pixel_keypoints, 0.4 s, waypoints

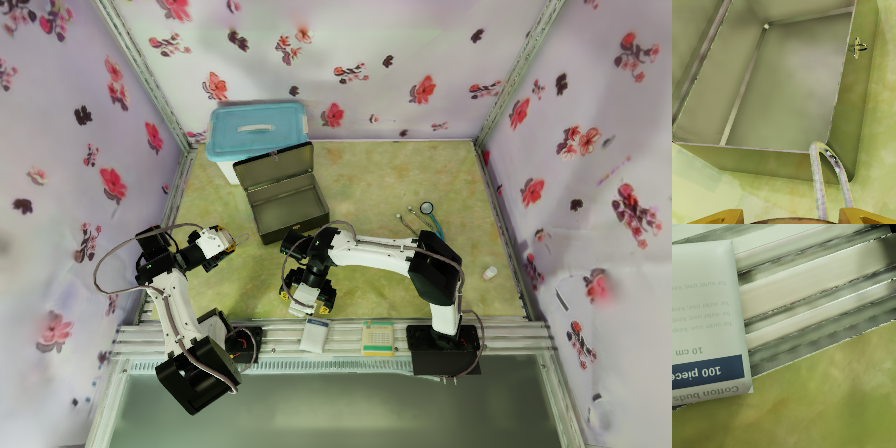R -86 216 861, -30 78 54, -94 -35 -1, 89. L -291 39 860, 55 -37 75, 55 84 1, 29. Camera 950, 0 -50 -87

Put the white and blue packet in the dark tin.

R484584507499642497458625510 L354551500398531500390512500
